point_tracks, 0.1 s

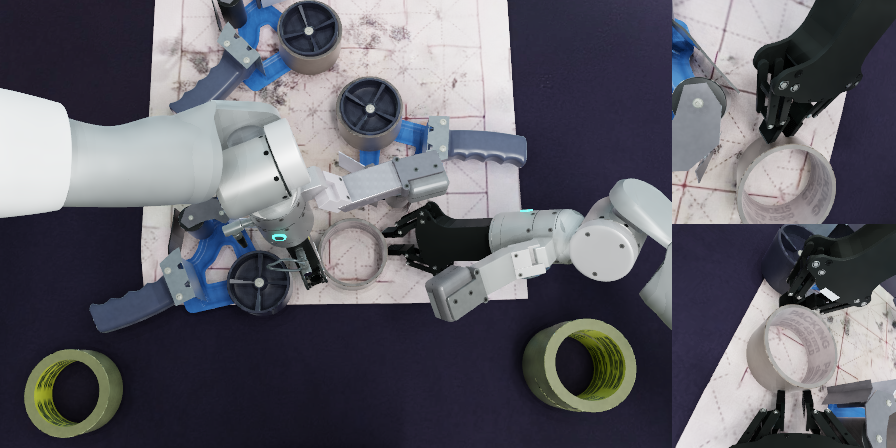R 72 21 811, -78 3 63, -29 -90 -32, 15. L -27 54 801, 16 40 90, 32 85 -43, 14. Camera 828, -1 -20 -98
0: (483.0, 239.7, 0.735)
1: (397.8, 253.8, 0.816)
2: (390.3, 228.5, 0.805)
10: (293.2, 230.1, 0.693)
11: (318.6, 280.6, 0.794)
12: (310.1, 256.2, 0.809)

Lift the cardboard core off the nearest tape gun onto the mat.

0: (481.6, 242.2, 0.735)
1: (395.9, 257.1, 0.815)
2: (388.2, 231.8, 0.804)
10: (294.0, 229.8, 0.692)
11: (320.9, 280.1, 0.793)
12: (312.2, 255.2, 0.808)
